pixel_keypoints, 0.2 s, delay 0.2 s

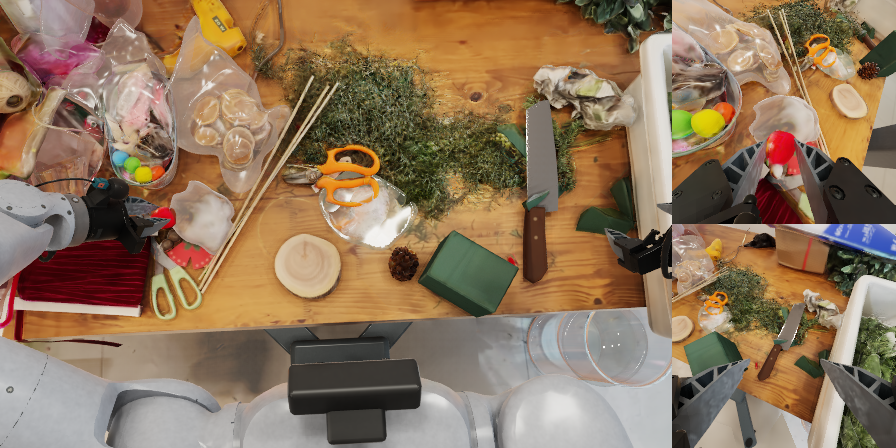R 413 -5 829, -22 -33 92, 91 -40 8, 82. L -297 -11 1013, 55 -6 83, 66 65 -38, 31. Camera 1074, 0 -20 -98

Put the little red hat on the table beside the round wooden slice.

L326516465392531467381503465
